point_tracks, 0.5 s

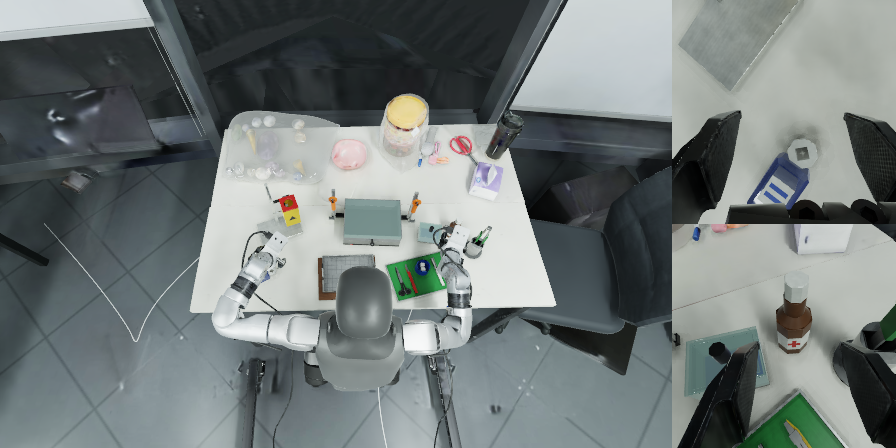R 389 38 1168, 36 -49 79, 91 36 -20, 51. L -202 101 1170, 9 -8 99, 84 55 -3, 66. Camera 1160, -1 -48 -88
0: (450.8, 256.2, 1.073)
1: (444.1, 231.8, 1.175)
2: (465.2, 239.7, 1.161)
10: (264.2, 261.3, 1.051)
11: (285.4, 261.8, 1.169)
12: (263.8, 247.5, 1.172)

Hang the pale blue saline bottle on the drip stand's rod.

0: (450.8, 256.2, 1.073)
1: (444.0, 231.8, 1.175)
2: (465.3, 239.7, 1.162)
10: (254.2, 259.0, 1.054)
11: (273.2, 273.9, 1.161)
12: (257.3, 254.7, 1.180)
